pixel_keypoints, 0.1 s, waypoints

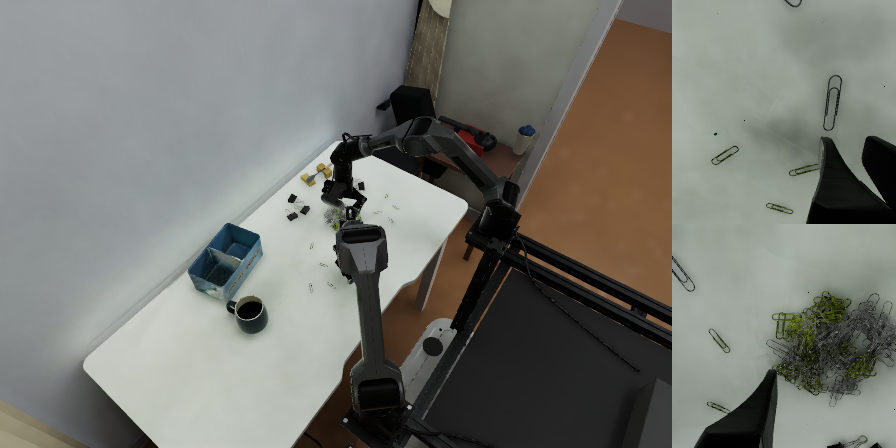R 27 -57 1413, 2 66 75, -82 -41 39, 97. L 39 156 1269, 1 63 77, 54 65 -54, 25. Camera 1120, 0 -64 -77

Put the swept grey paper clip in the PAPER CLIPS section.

R508435499525486497493463501 L515547505518592501509573506
